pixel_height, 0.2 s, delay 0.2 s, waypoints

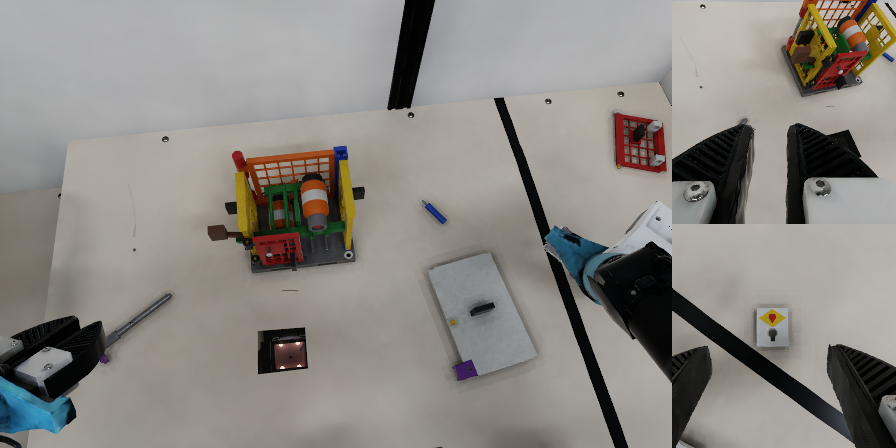R 360 613 205, 36 87 34, 70 -1 -71, 79. L -264 487 99, 36 63 69, 93 -27 -24, 19. Camera 686, 0 91 42, 100 0 0

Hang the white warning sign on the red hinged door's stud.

R594273057500500500478 L080332199500500501501
